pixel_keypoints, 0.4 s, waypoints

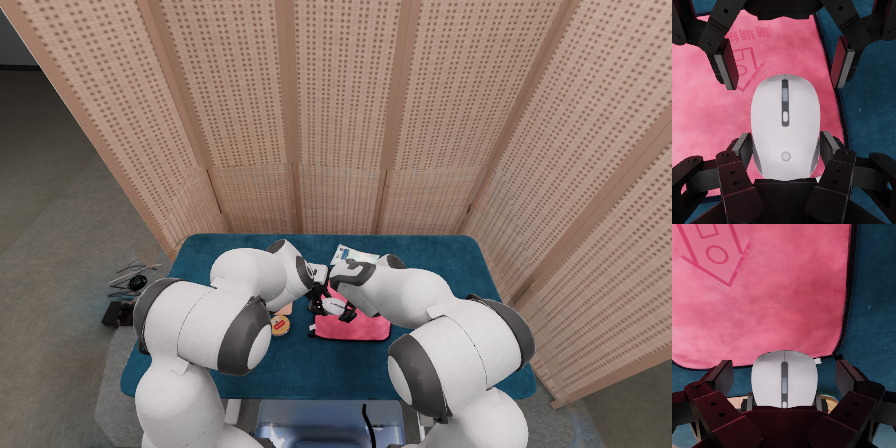R 25 293 1081, -44 55 71, -18 72 -67, 85. L -35 287 1090, 44 67 60, -18 72 -67, 57. Camera 1098, 2 -68 -73

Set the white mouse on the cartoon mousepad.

R552602495531608487537646497 L448579530464613540466600515
